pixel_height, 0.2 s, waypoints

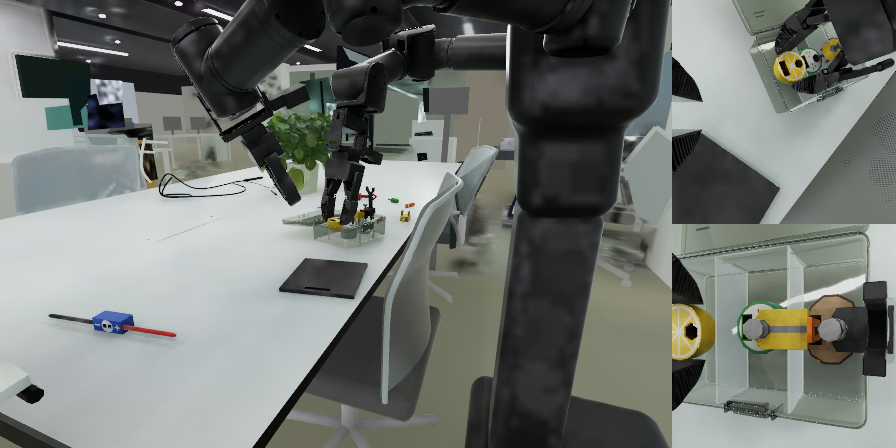R 0 238 870, -17 97 -19, 74 -1 -67, 42. L -92 155 745, 40 87 30, 40 13 -91, 21. Camera 297, 0 28 96, 100 1 0

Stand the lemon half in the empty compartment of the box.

R336224047500500500489 L291197142500500500501
